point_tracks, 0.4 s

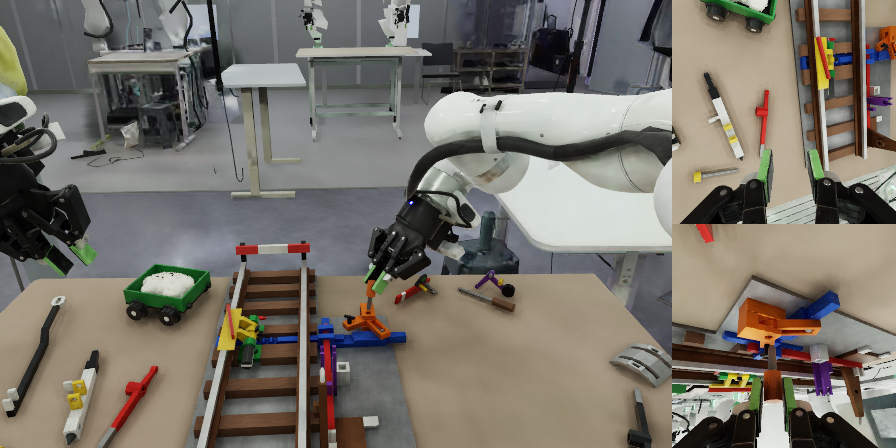R 67 101 853, -57 82 -4, 54 34 -76, 16. L -341 48 645, 41 72 56, 91 -37 -19, 31. Camera 557, -1 -90 -43
0: (414.3, 225.7, 0.857)
1: (368.8, 278.3, 0.866)
2: (381.4, 287.4, 0.839)
10: (2.5, 190.7, 0.578)
11: (90.9, 253.5, 0.640)
12: (59.2, 267.4, 0.650)

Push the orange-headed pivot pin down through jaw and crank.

0: (412.8, 227.5, 0.862)
1: (369.5, 281.3, 0.863)
2: (376.5, 286.3, 0.848)
10: (2.6, 190.7, 0.578)
11: (91.0, 253.5, 0.640)
12: (59.2, 267.4, 0.650)
